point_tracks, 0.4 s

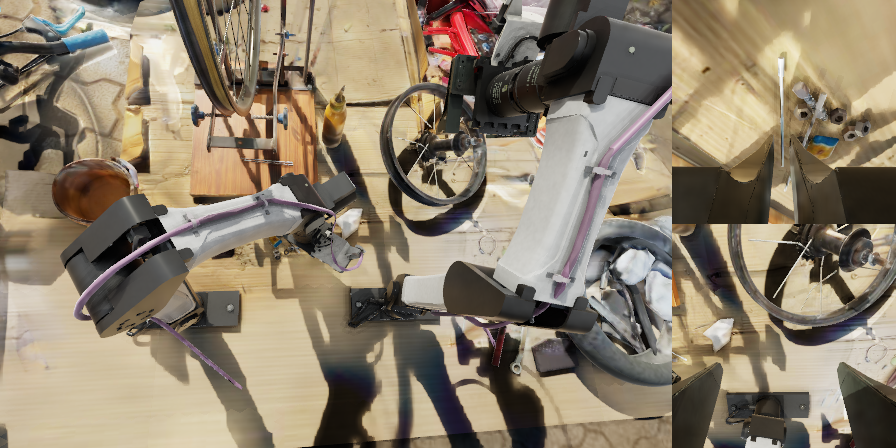R 215 -159 514, -12 -23 97, 99 3 13, 87. L -92 23 717, -2 33 94, -54 79 -29, 11. Camera 712, 12 -26 -96
0: (515.9, 121.2, 0.398)
1: (435.6, 125.4, 0.507)
2: (496.5, 129.6, 0.521)
10: (289.4, 215.2, 0.604)
11: (291.9, 239.5, 0.713)
12: (299.8, 228.7, 0.722)

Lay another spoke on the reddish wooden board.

0: (515.9, 121.1, 0.398)
1: (435.6, 125.3, 0.507)
2: (496.5, 129.5, 0.521)
10: (289.3, 217.5, 0.620)
11: (291.9, 240.6, 0.729)
12: (299.4, 230.2, 0.738)
